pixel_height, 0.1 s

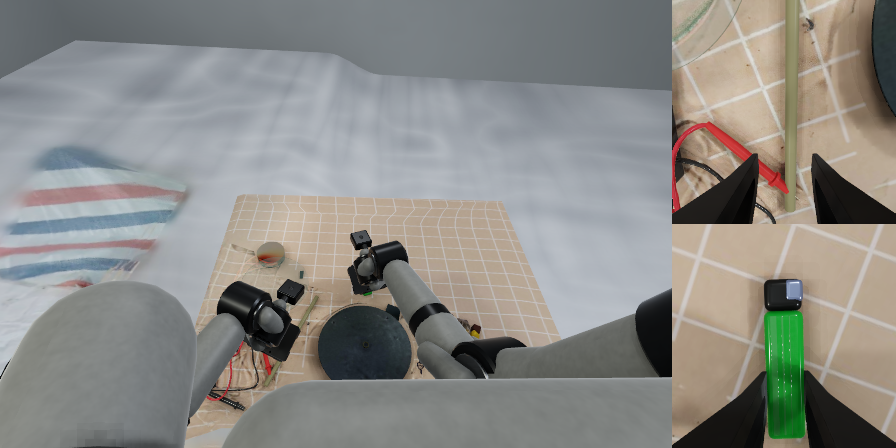R 71 720 479, -13 91 40, 95 0 31, 23. L -121 679 298, 7 98 19, 91 2 -42, 33. Base. Camera 738, 0 73 69, 100 0 0

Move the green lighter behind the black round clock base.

R364282018500500500522 L279345054500500500501 B500500500
